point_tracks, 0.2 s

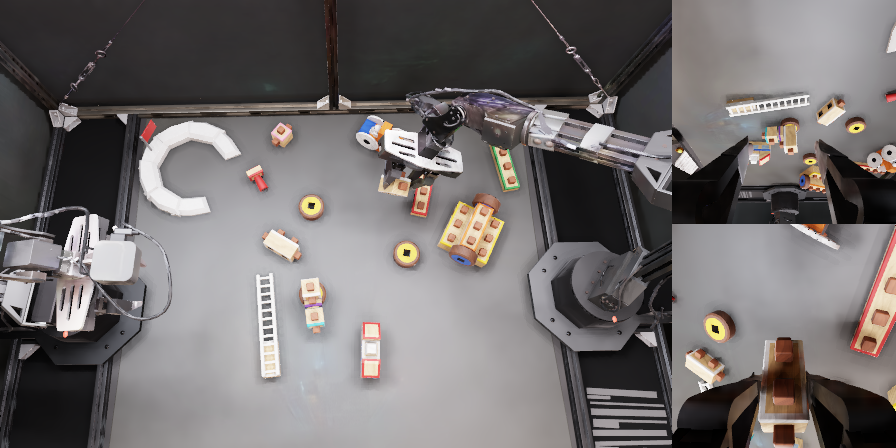R 107 -71 876, -38 39 84, 92 20 33, 31. L -290 86 699, 43 27 86, -2 -95 31, 51. Camera 925, -1 -31 -95
0: (430.3, 151.2, 0.776)
1: (382.1, 182.0, 0.868)
2: (406.8, 188.2, 0.885)
10: (61.0, 267.1, 0.596)
11: (139.8, 259.4, 0.710)
12: (134.6, 307.3, 0.688)

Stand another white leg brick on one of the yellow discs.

0: (431.2, 165.0, 0.770)
1: (395.2, 204.7, 0.864)
2: (405.4, 207.2, 0.868)
10: (65.0, 267.4, 0.597)
11: (143.0, 259.8, 0.711)
12: (137.4, 308.1, 0.689)
